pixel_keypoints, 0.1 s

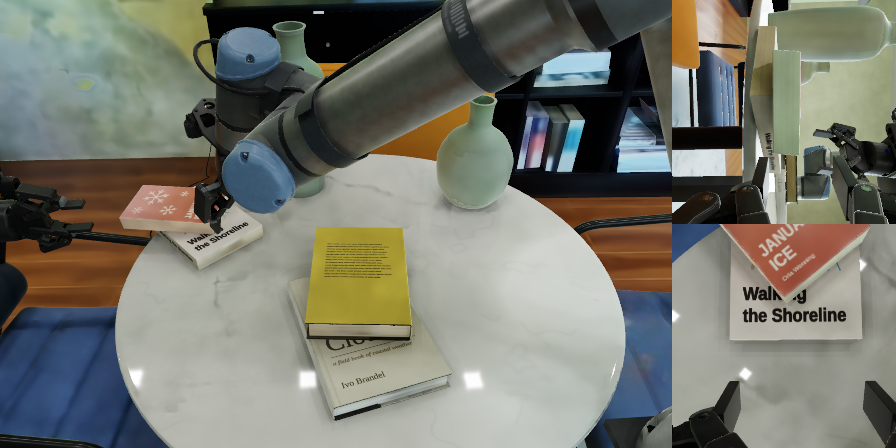R -157 -10 883, -18 63 76, 74 -42 53, 83. L -456 -14 987, 100 -7 5, -2 -80 -60, 45. Camera 616, -3 -80 -60

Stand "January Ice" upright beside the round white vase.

R407413500376512500429472500 L202493510263464506274510509
